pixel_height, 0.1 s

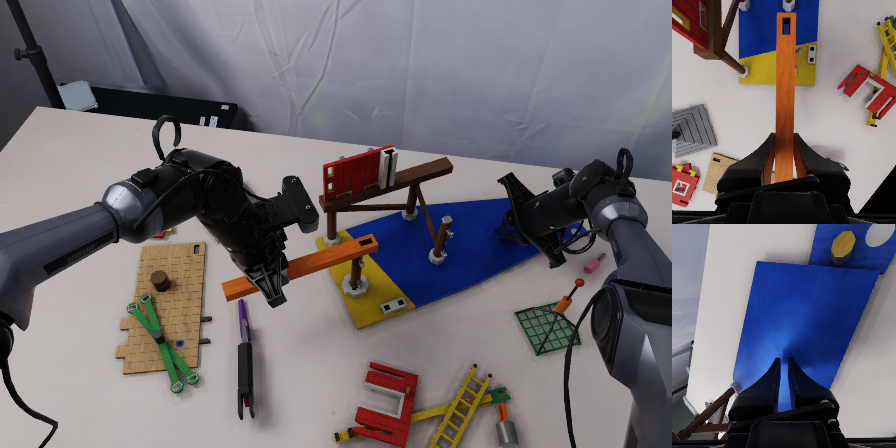R 292 709 531, -28 89 35, 48 44 -75, 9. L -83 604 383, 24 96 12, 39 1 -92, 22. Camera 734, 0 79 61, 100 0 0

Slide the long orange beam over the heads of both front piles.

R508235015499500499499 L278272126499502503478
